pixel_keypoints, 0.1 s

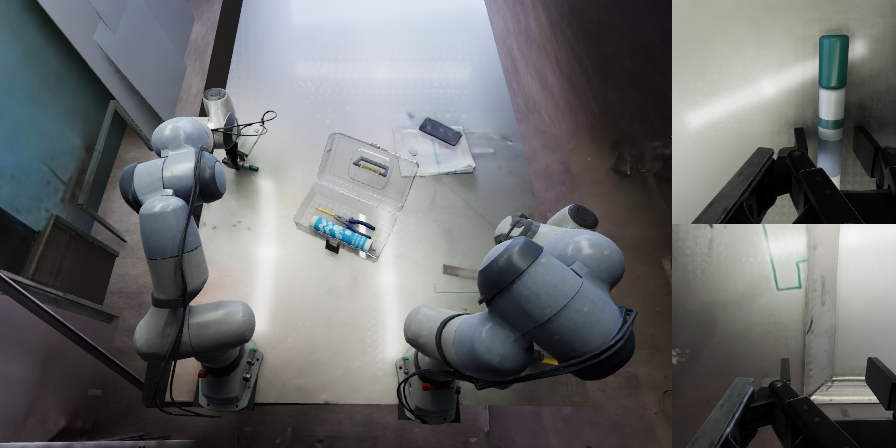R 549 141 1169, -1 46 89, 16 -88 45, 62. L -366 -230 1464, 0 47 88, -34 83 -44, 42. Camera 1214, 1 -46 -89

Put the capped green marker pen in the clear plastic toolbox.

R699547502 L397379500401417502407402498
